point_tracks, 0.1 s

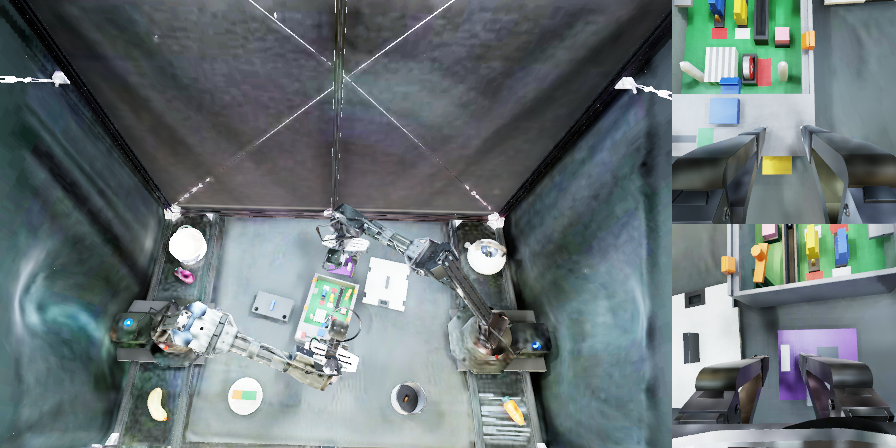R 46 137 1287, 14 79 60, -91 -13 38, 28. L -4 357 1143, 13 -9 99, 96 26 -10, 25. Camera 1251, 2 -45 -89
0: (345.2, 237.4, 1.215)
1: (356.3, 266.1, 1.277)
2: (343.0, 263.6, 1.296)
10: (328.6, 361.8, 1.024)
11: (341.9, 346.0, 1.140)
12: (327.3, 341.6, 1.145)

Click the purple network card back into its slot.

0: (345.1, 237.4, 1.214)
1: (352.4, 265.3, 1.283)
2: (346.8, 264.3, 1.290)
10: (329.2, 361.1, 1.028)
11: (342.2, 345.7, 1.145)
12: (327.8, 341.6, 1.149)
